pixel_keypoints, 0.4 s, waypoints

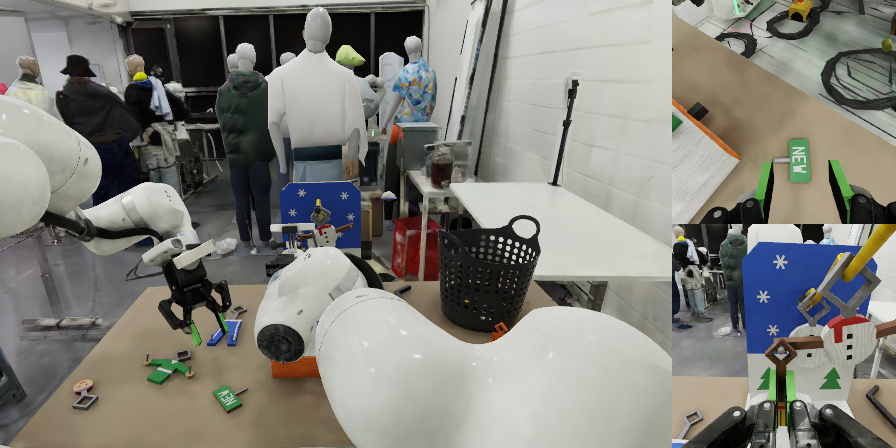R -79 67 902, -3 -30 95, 100 -4 1, 8. L -247 217 812, 48 83 -28, -76 23 -61, 48. Camera 611, -2 -94 -34

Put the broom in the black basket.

R455571484454536486464536486 L353584500361672502390654498
